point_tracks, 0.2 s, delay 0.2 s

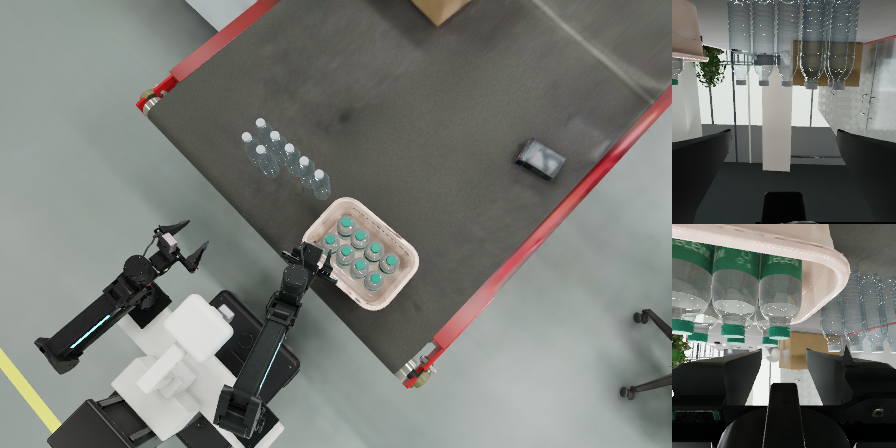R -42 72 1271, 41 -63 65, -88 -46 11, 46. L -409 29 1305, 72 -64 28, -69 -70 18, 84. Camera 1488, 0 -23 -97
0: (301.5, 279.5, 1.192)
1: (331.3, 254.8, 1.267)
2: (310.8, 243.9, 1.275)
10: (161.9, 261.1, 1.271)
11: (184.5, 221.4, 1.314)
12: (207.2, 246.3, 1.295)

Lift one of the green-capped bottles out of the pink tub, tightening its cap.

0: (303.2, 275.2, 1.194)
1: (333.1, 251.2, 1.270)
2: (312.8, 240.2, 1.277)
